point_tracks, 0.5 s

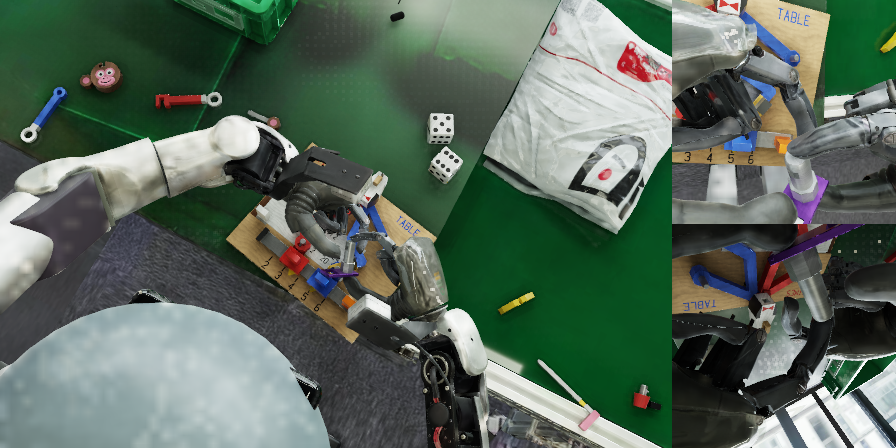R 26 54 1000, -83 -24 50, 15 -96 -22, 47, tips 95 92 104, 39 154 136, 15 103 70, -4 109 76, -20 104 68. L 15 33 1000, 20 98 -4, -78 14 -61, 31, tips 95 -105 96, 41 -145 134, 15 -102 70, -3 -112 70, -17 -107 70. Camera 1157, 0 -27 -96
0: (431.1, 286.6, 0.940)
1: (351.0, 284.7, 1.007)
2: (358.4, 239.3, 0.992)
3: (0.095, 0.092, 0.104)
4: (0.039, 0.154, 0.136)
5: (0.015, 0.103, 0.070)
6: (-0.004, 0.109, 0.076)
7: (-0.020, 0.104, 0.068)
10: (329.3, 164.6, 1.005)
11: (332.4, 250.4, 0.984)
12: (360.2, 244.8, 1.016)
13: (0.095, -0.105, 0.096)
14: (0.041, -0.145, 0.134)
15: (0.015, -0.102, 0.070)
16: (-0.003, -0.112, 0.070)
17: (-0.017, -0.107, 0.070)

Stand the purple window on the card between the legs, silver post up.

0: (430.8, 286.6, 0.939)
1: (353.4, 269.0, 1.002)
2: (355.6, 255.5, 0.997)
10: (330.6, 169.8, 1.006)
11: (341.5, 253.9, 0.995)
12: (352.4, 251.8, 1.007)
13: (0.090, -0.113, 0.094)
14: (0.040, -0.134, 0.130)
